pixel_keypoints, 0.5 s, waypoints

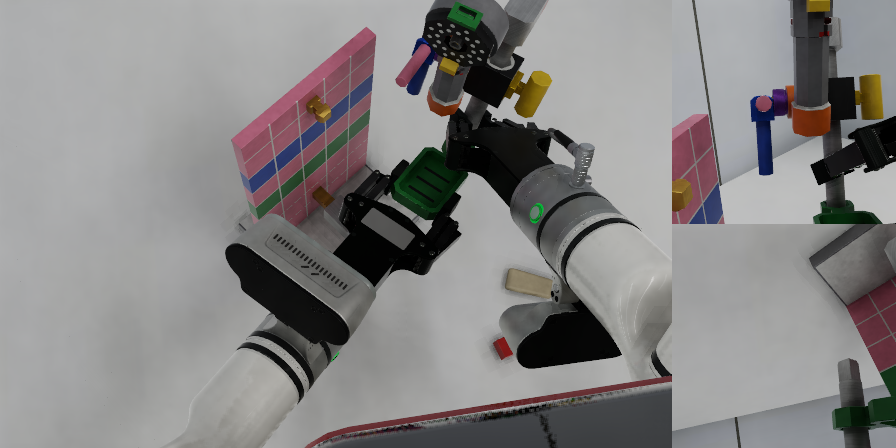R 117 -89 699, -26 -51 82, -96 8 -26, 16. L 73 -26 691, 56 -61 56, 81 55 -20, 46. Camera 831, 0 -36 -93

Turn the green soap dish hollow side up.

R698445500645348497624349503 L508583494596457500577437487
